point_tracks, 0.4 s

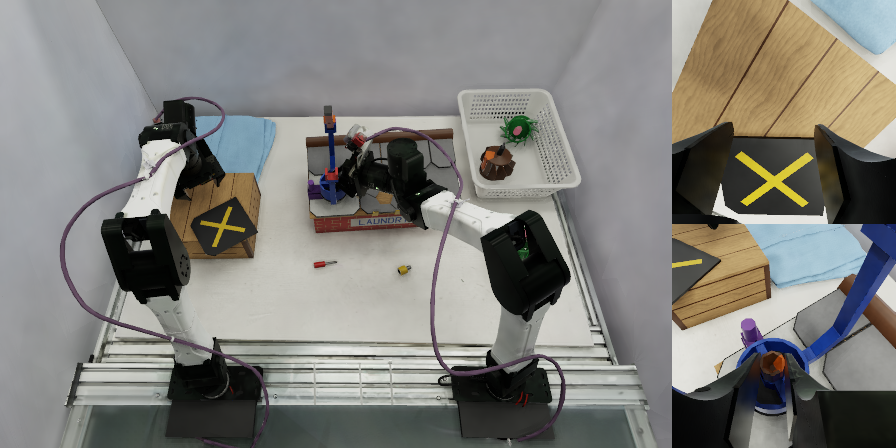R -4 -110 947, -87 -28 41, 46 -77 44, 20. L -326 -88 1001, -21 15 97, 84 -49 25, 69. Camera 958, -4 -51 -86
0: (382.5, 188.5, 0.898)
1: (330.3, 182.0, 0.938)
2: (338.4, 169.2, 0.956)
10: (194.3, 174.3, 0.885)
11: (217.3, 179.1, 1.012)
12: (183.3, 196.3, 0.989)

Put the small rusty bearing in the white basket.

0: (383.5, 182.1, 0.878)
1: (331.2, 173.8, 0.920)
2: (337.2, 164.5, 0.932)
10: (194.2, 174.3, 0.885)
11: (217.5, 178.9, 1.012)
12: (183.1, 196.3, 0.989)
